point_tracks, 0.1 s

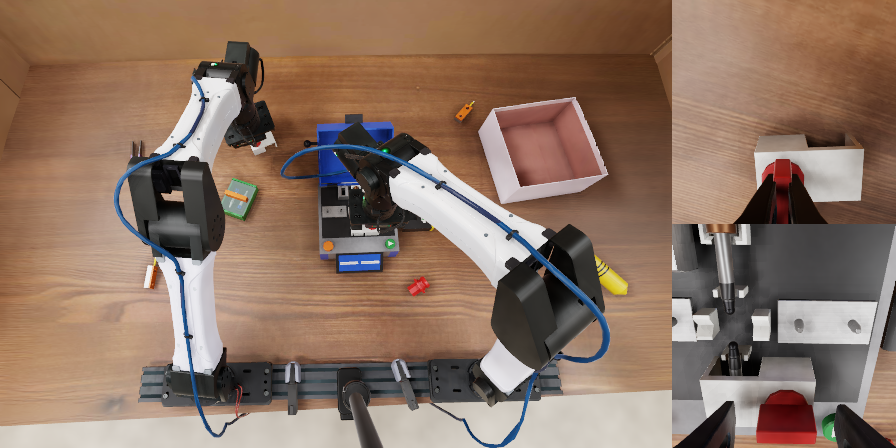R 72 -6 731, 0 31 95, 100 -4 1, 49. L -183 -191 843, -4 15 99, 93 -36 9, 7. Camera 787, 0 -31 -95
0: (380.1, 198.2, 0.617)
1: (355.3, 221.8, 0.730)
2: (391.0, 220.5, 0.731)
10: (243.4, 115.2, 0.724)
11: (260.0, 136.5, 0.844)
12: (248.4, 140.6, 0.842)

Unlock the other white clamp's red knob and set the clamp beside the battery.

0: (380.2, 198.2, 0.617)
1: (356.3, 221.7, 0.730)
2: (390.2, 220.4, 0.731)
10: (239.7, 117.7, 0.729)
11: (253.6, 140.0, 0.849)
12: (245.2, 142.9, 0.846)
